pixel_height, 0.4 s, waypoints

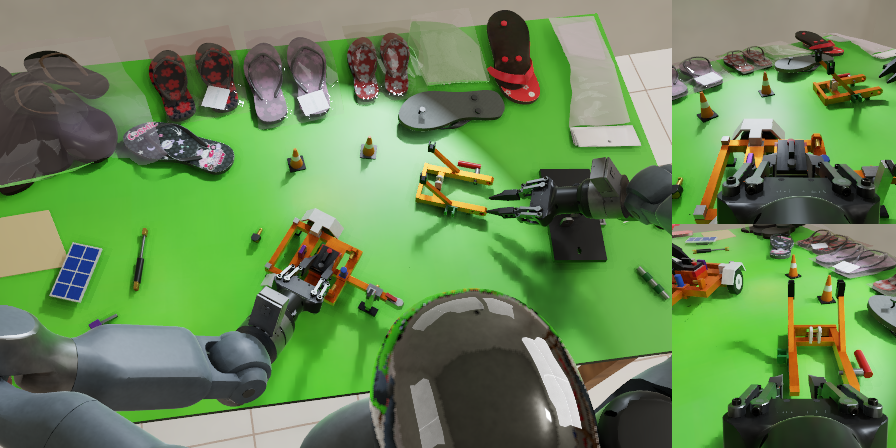R 302 1152 608, -79 57 23, 28 1 96, 28. L -23 1122 475, 40 50 77, 88 2 -48, 32. Camera 1206, 0 90 44, 100 0 0

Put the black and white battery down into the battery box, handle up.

R493205054500500500501 L323263082498501500518
